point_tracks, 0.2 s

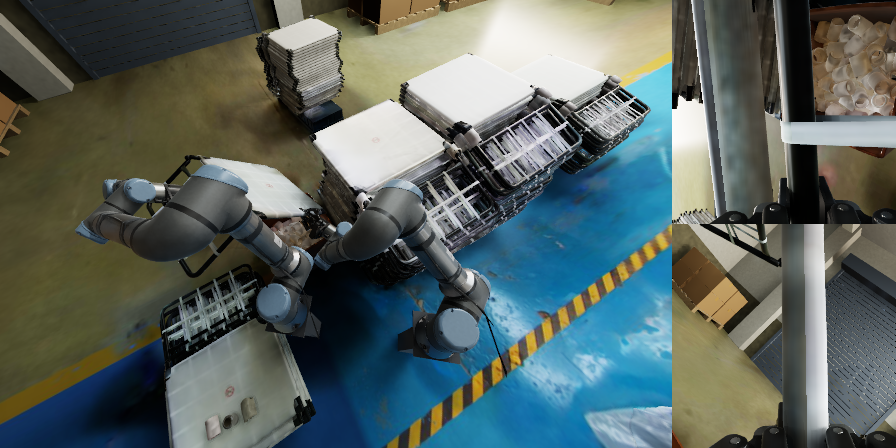R -180 -64 1150, -79 -56 24, 44 -80 -40, 20. L -569 -126 998, 56 -5 83, -50 77 39, 21. Camera 1587, -8 -51 -86
0: (319.0, 224.7, 1.121)
1: (299.4, 214.7, 1.158)
2: (302.3, 208.3, 1.142)
10: (176.6, 194.1, 0.898)
11: (206.4, 199.4, 1.006)
12: (208.9, 191.8, 0.990)

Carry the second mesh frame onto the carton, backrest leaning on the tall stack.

0: (320.9, 225.3, 1.072)
1: (301.9, 213.6, 1.114)
2: (302.4, 210.5, 1.100)
10: (180.1, 220.5, 0.968)
11: (210.0, 214.2, 1.050)
12: (209.7, 211.2, 1.036)
